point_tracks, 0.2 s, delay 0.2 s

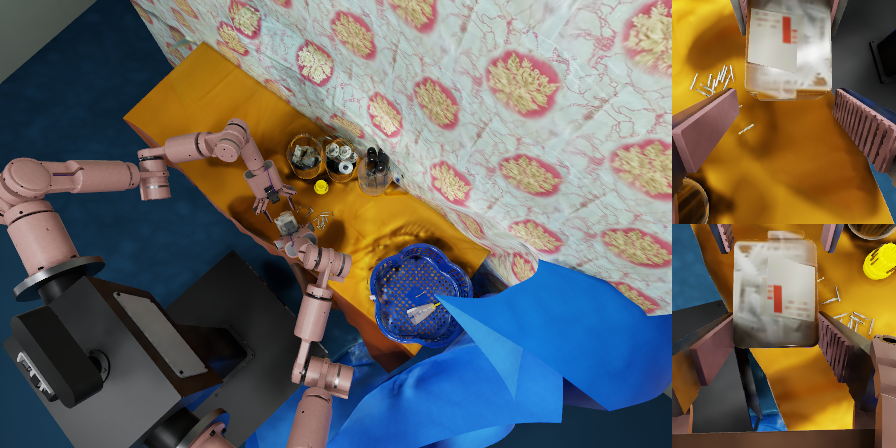R -134 25 1287, -23 -15 96, 86 -49 13, 58. L -166 -32 1301, 24 63 74, -86 49 -13, 71. Camera 1365, 0 -27 -96
0: (297.7, 239.8, 1.172)
1: (280.5, 238.7, 1.282)
2: (303.1, 226.1, 1.292)
10: (267.7, 186.7, 1.212)
11: (268.8, 220.9, 1.295)
12: (294.8, 206.6, 1.306)

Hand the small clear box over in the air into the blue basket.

0: (298.1, 240.7, 1.154)
1: (286.8, 236.0, 1.267)
2: (297.7, 230.0, 1.271)
10: (263.9, 179.8, 1.198)
11: (264.9, 215.0, 1.281)
12: (291.8, 200.3, 1.293)
